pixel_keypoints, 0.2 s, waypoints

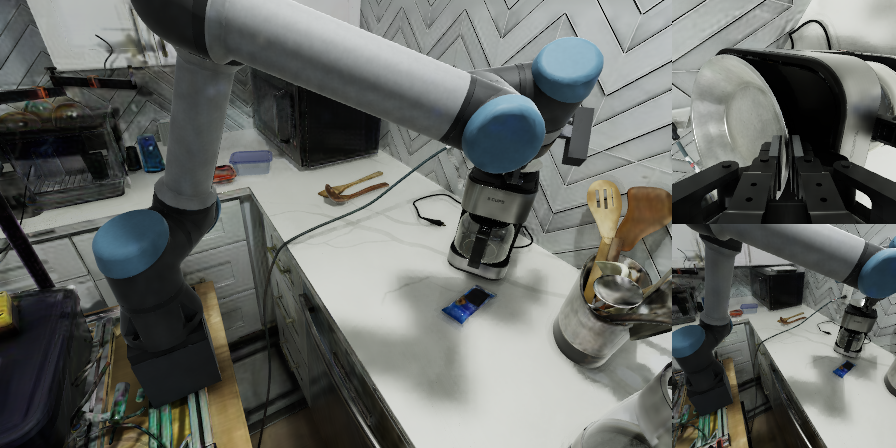R 357 -112 678, 24 29 93, -30 93 -21, 6. Camera 570, 1 -83 -56

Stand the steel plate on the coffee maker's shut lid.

R692371496676405499672431495
